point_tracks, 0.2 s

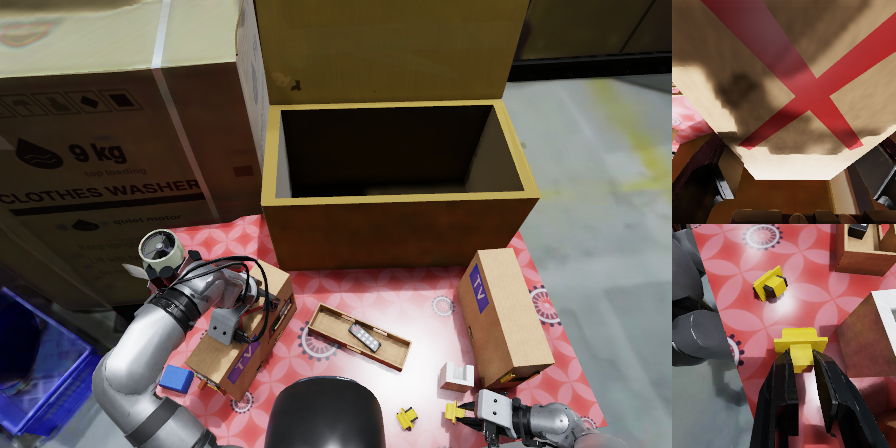R 242 364 784, -72 21 67, 26 -81 53, 16. L -149 139 797, 18 24 95, -88 -39 26, 72. Camera 899, 0 -55 -83
0: (527.2, 421.2, 0.704)
1: (461.8, 424.0, 0.775)
2: (463.6, 404.3, 0.794)
10: (233.7, 290.5, 0.682)
11: (239.9, 285.6, 0.809)
12: (279.4, 306.1, 0.785)

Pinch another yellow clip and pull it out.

0: (530.9, 426.1, 0.708)
1: (467.3, 424.5, 0.786)
2: (468.3, 413.6, 0.797)
10: (233.7, 290.5, 0.682)
11: (248.4, 290.0, 0.804)
12: (270.4, 301.3, 0.790)
